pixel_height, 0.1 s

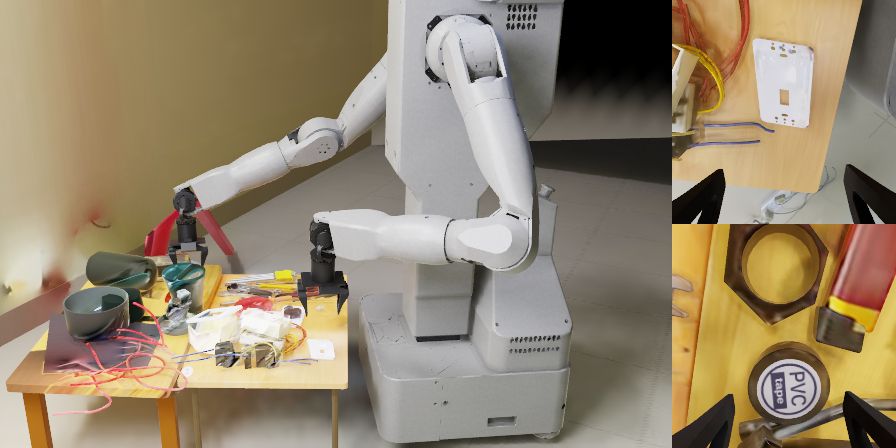R -435 868 1975, 4 99 -17, -98 0 -22, 67. L -33 803 1584, -1 100 7, 99 1 10, 74. Base. Camera 908, 0 34 94, 100 0 0

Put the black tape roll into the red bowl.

R190273033500500500501 L322310105500500500501 B500500500
